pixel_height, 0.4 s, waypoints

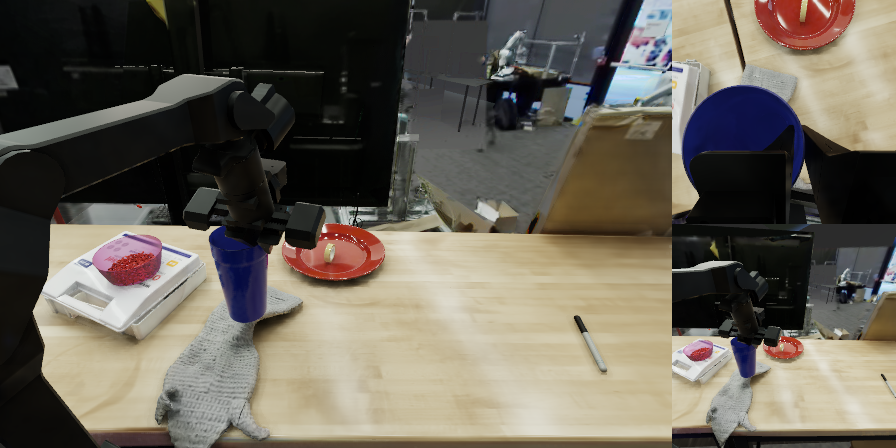R -99 293 454, 7 92 39, 97 2 -23, 4. Camera 510, 2 48 88, 100 -3 0

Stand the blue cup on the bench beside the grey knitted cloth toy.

R366294152501568500496
